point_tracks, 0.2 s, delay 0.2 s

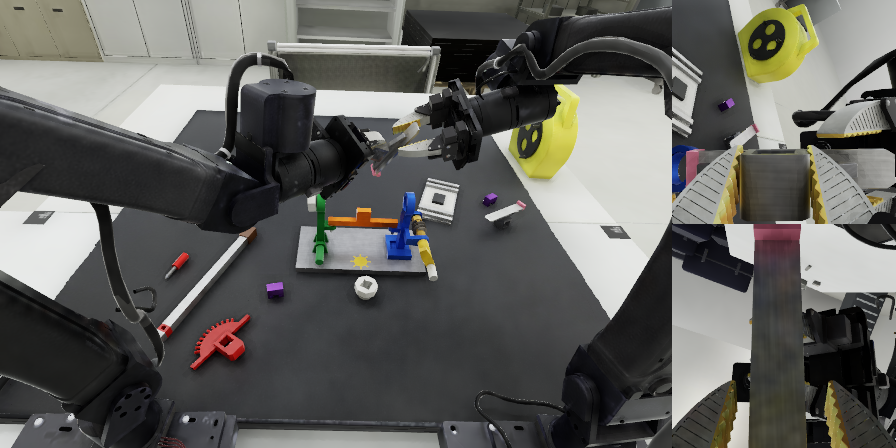R 97 -122 510, -96 24 14, 15 87 -46, 35. L 51 -113 519, 66 -33 67, 50 -47 -73, 26. Camera 522, 4 -76 -65
0: (489.1, 114.9, 0.493)
1: (399.1, 124.4, 0.522)
2: (408.3, 153.9, 0.497)
10: (312.8, 164.3, 0.438)
11: (380.3, 136.4, 0.502)
12: (362.3, 156.1, 0.535)

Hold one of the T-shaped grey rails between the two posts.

0: (490.7, 115.8, 0.495)
1: (401.0, 125.2, 0.527)
2: (409.9, 154.8, 0.501)
10: (312.8, 164.4, 0.438)
11: (375.0, 142.3, 0.512)
12: (367.1, 150.9, 0.526)
